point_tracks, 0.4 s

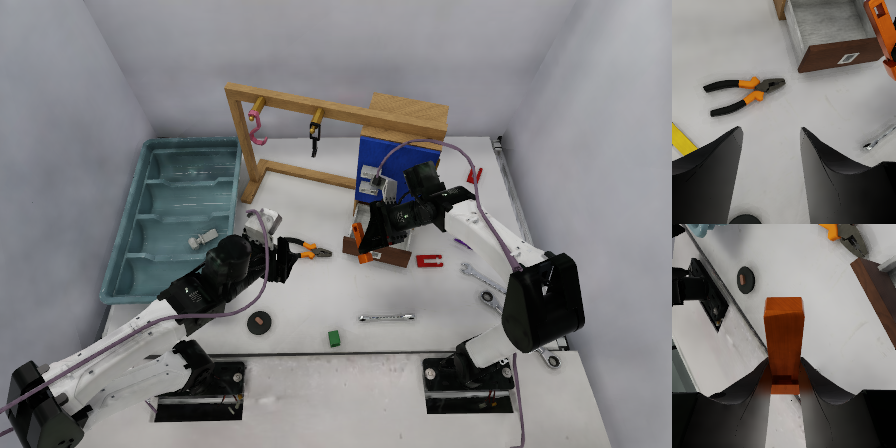R 67 49 875, -81 27 52, 53 -6 85, 22. L -112 63 842, 50 -44 75, 87 33 -38, 48. Camera 942, 1 -53 -85
0: (413.3, 232.1, 0.812)
1: (361.0, 246.5, 0.857)
2: (369.5, 244.5, 0.893)
10: (248.7, 282.8, 0.752)
11: (297.8, 258.1, 0.829)
12: (272.5, 247.1, 0.855)

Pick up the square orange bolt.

0: (421.9, 230.1, 0.794)
1: (366.7, 235.7, 0.839)
2: (370.2, 236.1, 0.857)
10: (281.6, 292.4, 0.746)
11: (324.7, 254.9, 0.811)
12: (296.7, 247.7, 0.838)
